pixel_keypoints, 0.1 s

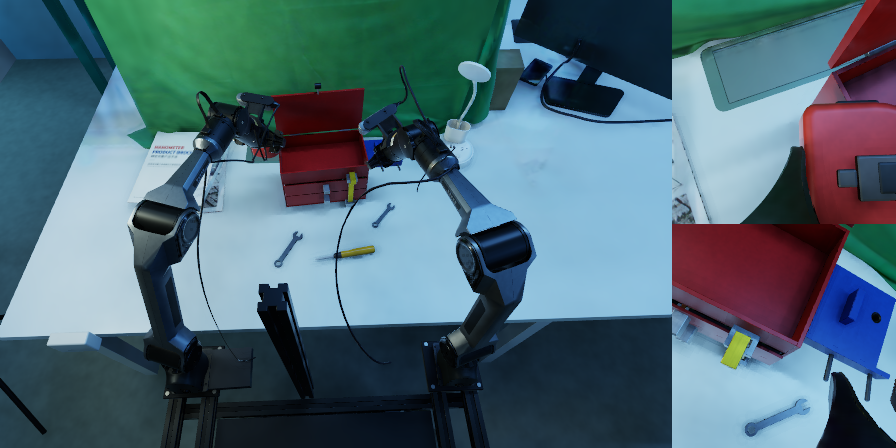R 123 -176 927, -14 -6 99, 83 -55 8, 28. L -179 -211 978, 17 1 99, 95 25 -16, 66. Camera 914, 0 -54 -84

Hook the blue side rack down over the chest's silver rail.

R573400440551427448561407449 L446359499468375503451370495
